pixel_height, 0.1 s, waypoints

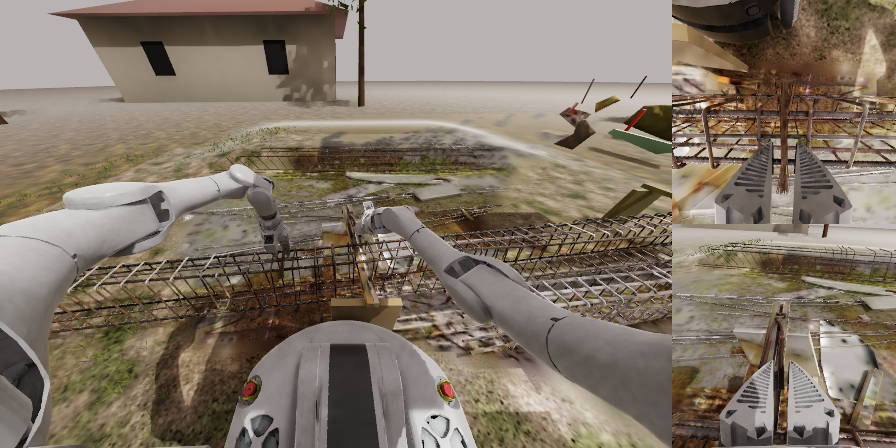R 113 613 733, -13 70 70, 98 -1 19, 25. L -238 610 555, -3 99 14, -99 -1 -12, 39. Base. Camera 985, 0 62 78, 100 1 0

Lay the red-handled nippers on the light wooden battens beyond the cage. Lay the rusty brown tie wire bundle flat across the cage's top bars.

R360226397499499501501 L281252397501500499503 B500500500
